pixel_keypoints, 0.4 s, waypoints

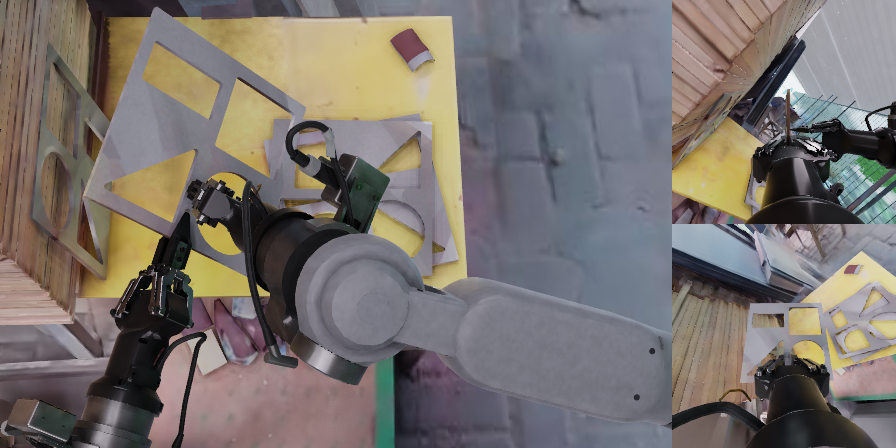R -137 -34 898, -54 -30 79, 69 39 61, 14. L -150 -5 894, 24 -91 35, 68 -10 -72, 6. Camera 1069, 0 -35 -94

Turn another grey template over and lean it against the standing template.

R418503501339431493383466508 L311666499354491501343494497
